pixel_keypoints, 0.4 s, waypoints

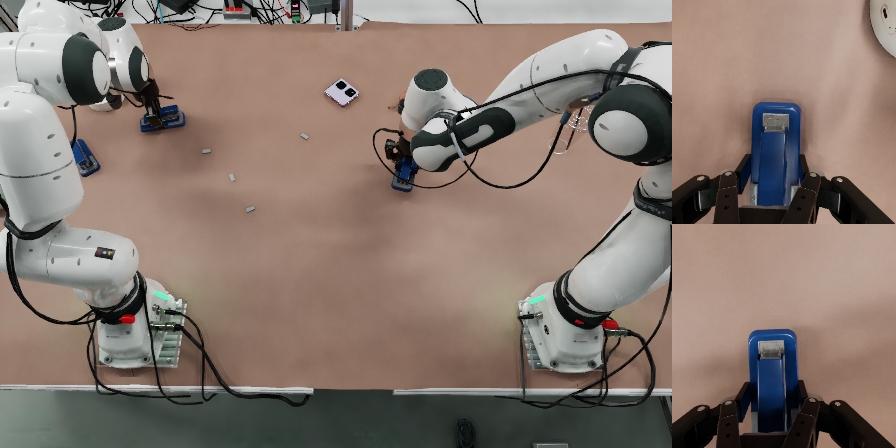R 198 -158 1252, 1 40 92, 96 26 -12, 55. L -542 -322 1382, 0 44 90, -25 -87 43, 54. Camera 1137, -1 -42 -91

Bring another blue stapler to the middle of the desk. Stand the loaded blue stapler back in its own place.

R551374510540409506552414510 L312300504326334499327347512
